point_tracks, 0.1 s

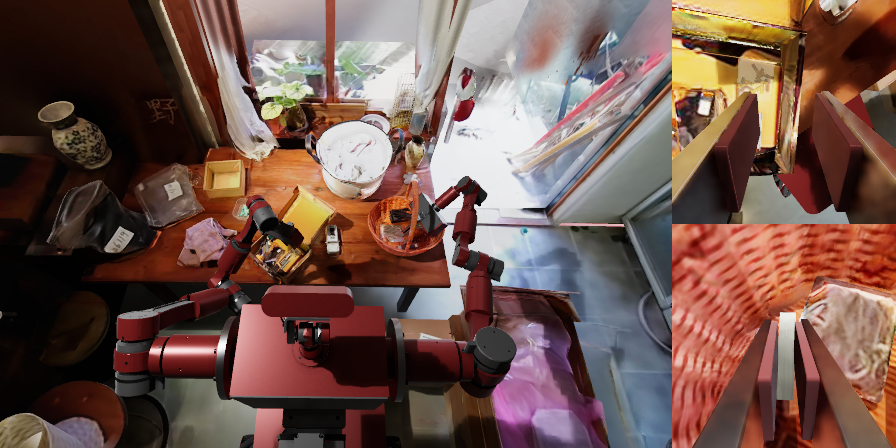R 282 33 1459, -64 63 44, -36 -75 55, 8. L -164 73 1344, 26 46 85, 83 33 -44, 28. Camera 1350, 1 -51 -86
0: (429.8, 212.9, 1.406)
1: (408.6, 235.0, 1.451)
2: (405.3, 229.6, 1.467)
10: (278.1, 229.0, 1.243)
11: (296.2, 246.2, 1.334)
12: (286.1, 241.5, 1.355)

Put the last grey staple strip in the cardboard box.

0: (439.6, 208.1, 1.386)
1: (415.6, 228.5, 1.432)
2: (413.7, 224.6, 1.444)
10: (276.5, 227.6, 1.239)
11: (297.7, 244.0, 1.325)
12: (287.4, 240.4, 1.349)
